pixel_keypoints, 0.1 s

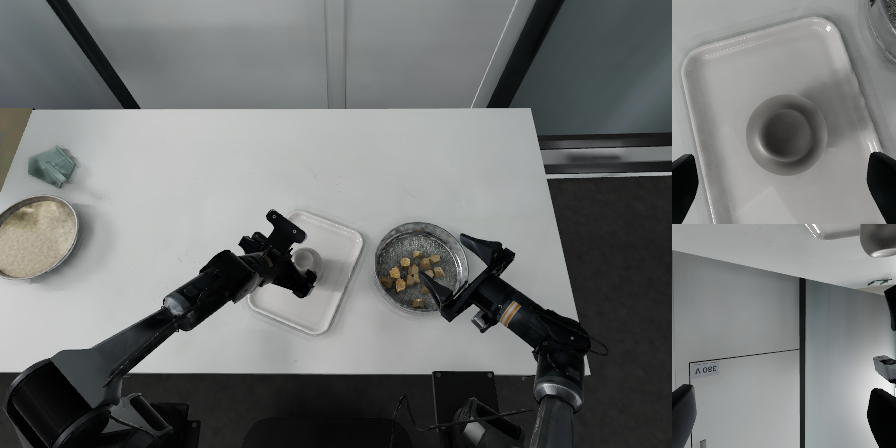R 192 63 732, -63 -52 57, -76 58 -30, 99. L -89 74 837, 31 -1 95, 79 56 -25, 99. Camera 926, -1 -41 -91

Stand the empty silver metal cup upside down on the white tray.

R668618499632522501585586498 L427565493480584492432530496
